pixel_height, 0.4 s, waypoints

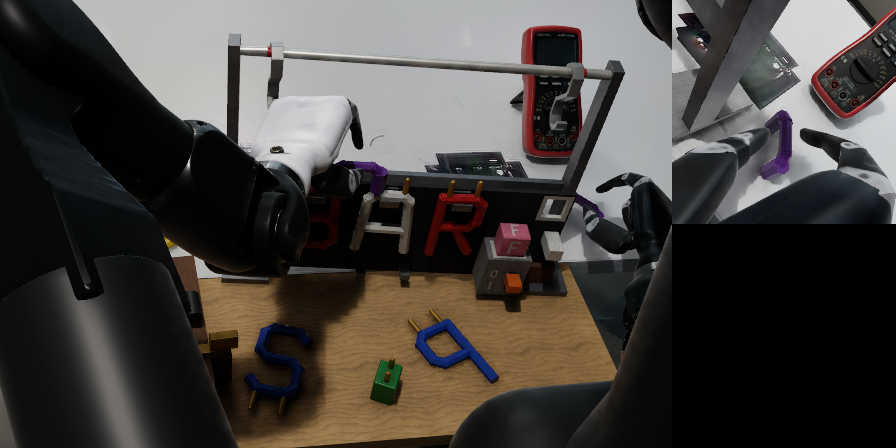R 391 661 753, -47 44 77, 55 -53 64, 22, tips -5 90 168, -6 137 177, -16 96 119, -34 97 119, -51 98 109. L 78 527 634, 48 74 47, -3 -52 86, 21, tips -14 96 169, -15 143 176, 1 103 122, 22 107 121, 38 110 118. Camera 719, 7 70 71, 99 -10 0

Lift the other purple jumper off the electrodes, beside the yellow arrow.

R593199058500500500505t500500500i500499500 L359165179500500500506t500500500i500500500
